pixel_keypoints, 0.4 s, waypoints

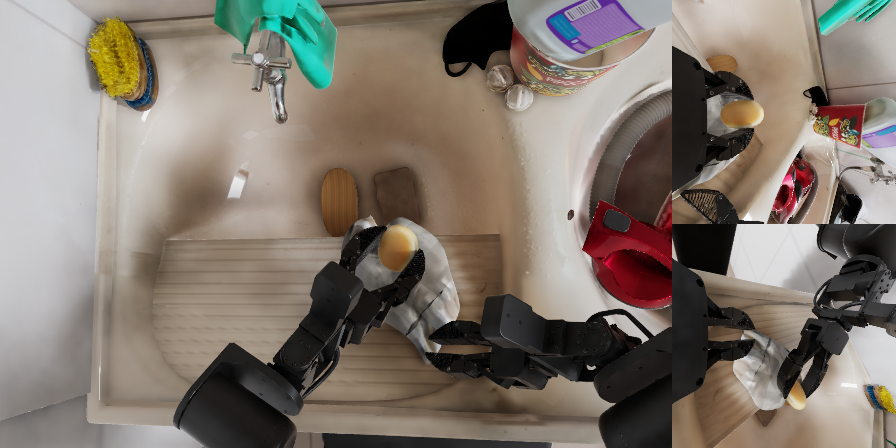R 143 174 827, -64 14 76, 26 -89 38, 18. L 88 33 843, 58 -58 57, 80 53 -27, 54. Camera 850, -16 -10 -98

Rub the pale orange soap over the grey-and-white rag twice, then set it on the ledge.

R682710477592734472624631497 L513619507569547515550529502
